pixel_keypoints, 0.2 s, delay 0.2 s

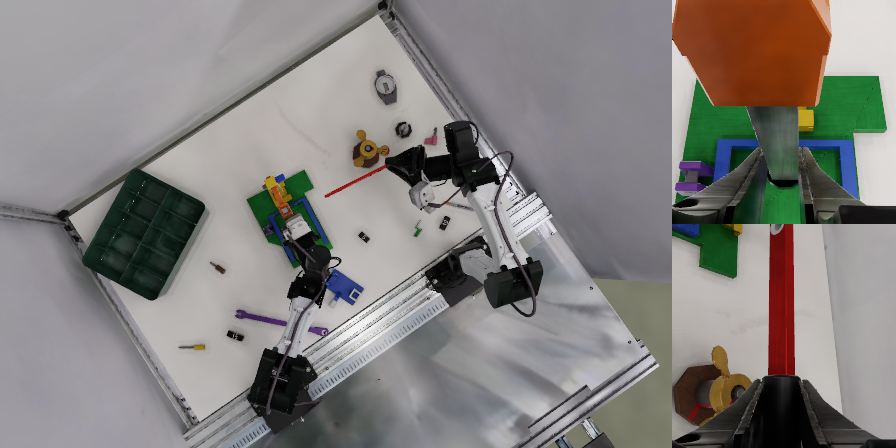R 134 -143 1193, -93 10 35, -32 -68 -66, 20. L -119 -17 1310, -44 -83 34, 89 -46 2, 16. Camera 1425, 0 -8 -100

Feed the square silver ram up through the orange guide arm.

R604402500556417494554408506 L474547488460486488451493488
